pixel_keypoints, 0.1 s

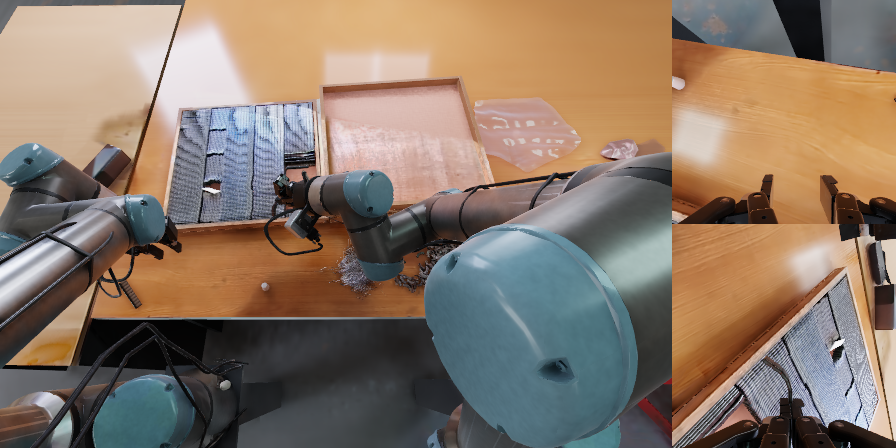R -124 -58 785, -59 -3 80, -62 -62 -48, 3. L -379 59 771, 29 48 83, -93 34 13, 42. Camera 787, -2 -42 -91

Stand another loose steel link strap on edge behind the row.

R474460500449466498444459502 L257554472287591475309571497
